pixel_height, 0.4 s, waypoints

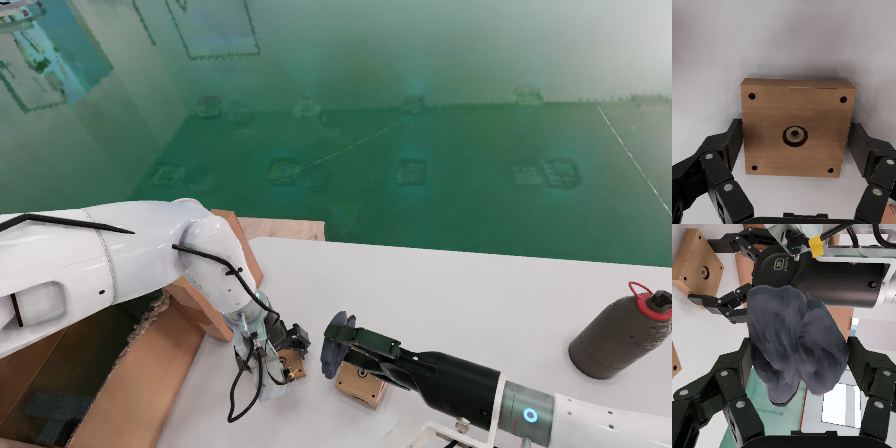R -60 536 218, -87 22 44, -20 -98 10, 73. L -193 700 248, 0 100 0, -95 0 -33, 84. Camera 712, -9 75 66, 99 12 0

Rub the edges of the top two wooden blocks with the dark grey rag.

R337343177500500500459 L282364012500501500454
